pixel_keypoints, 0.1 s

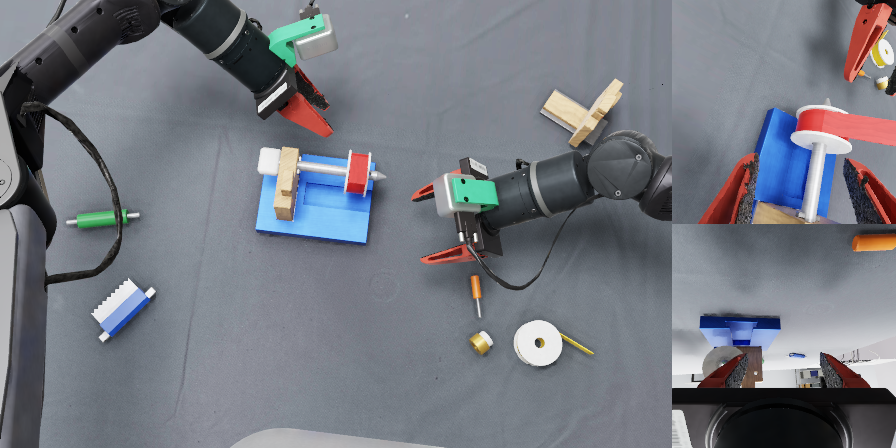R 108 4 869, -80 26 54, 12 95 -29, 71. L -20 -124 855, 67 49 57, 11 68 -72, 46. Camera 921, 0 -22 -97

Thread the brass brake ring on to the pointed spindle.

R693469495594481492604550504 L407244500486367498480315502
